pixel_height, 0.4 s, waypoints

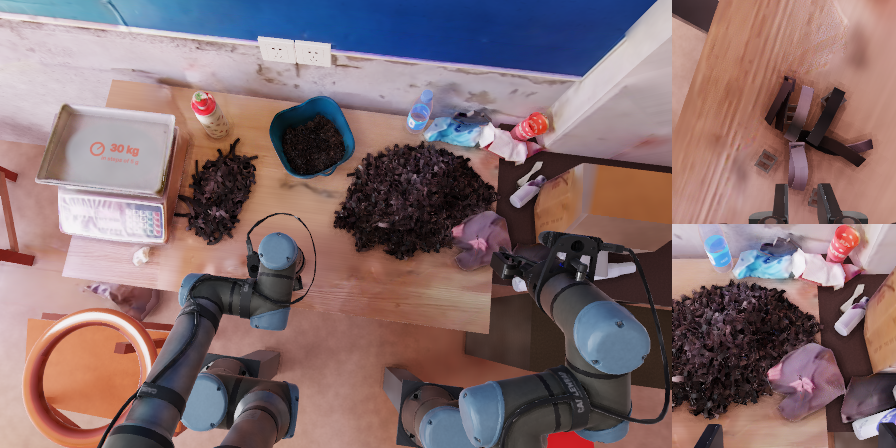R 350 829 118, 7 87 48, 99 0 -13, 87. L -111 1196 135, 0 100 0, -26 0 96, 20. Camera 1254, 0 98 21, 100 0 0

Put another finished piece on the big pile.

L294270017500500500501
